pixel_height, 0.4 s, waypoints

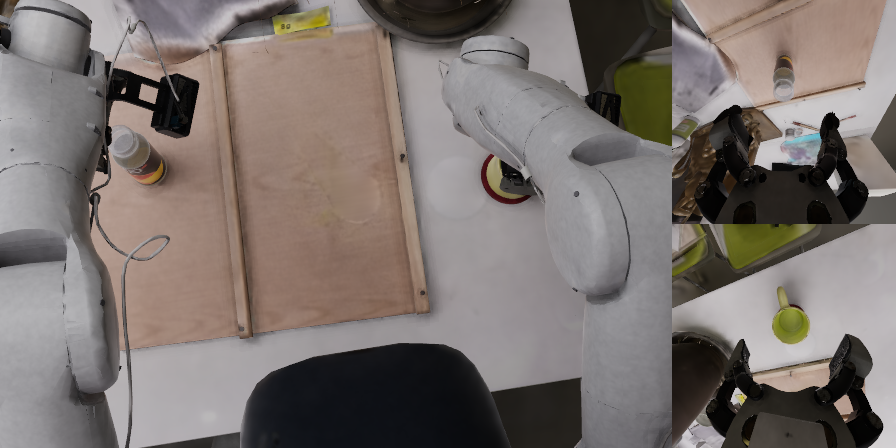R 270 1116 277, 42 91 -6, -14 0 -99, 118. L -284 1018 284, 0 100 0, -15 0 -99, 100. Camera 1284, 0 99 15, 100 0 0

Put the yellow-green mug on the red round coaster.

done
